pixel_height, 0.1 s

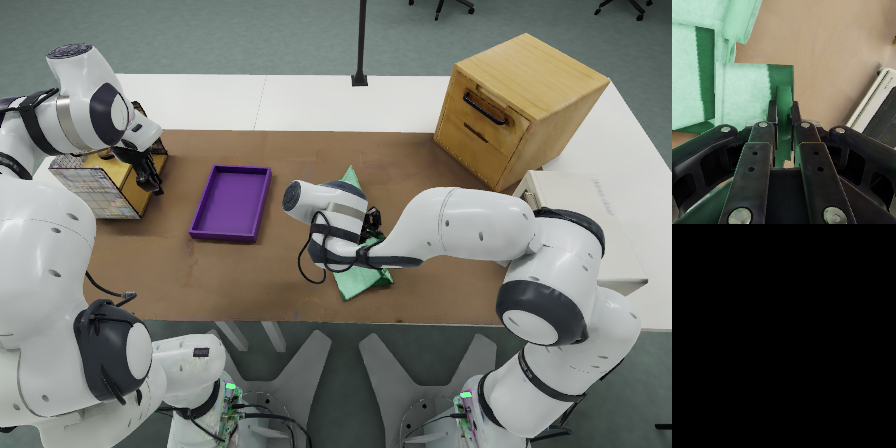R 107 865 556, 61 76 23, 60 -63 49, 12. L -442 668 571, 0 100 0, 36 0 -93, 34. Camera 1008, -1 83 56, 100 1 0

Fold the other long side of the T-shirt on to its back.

R366234153509503487488 L157186340500500500501
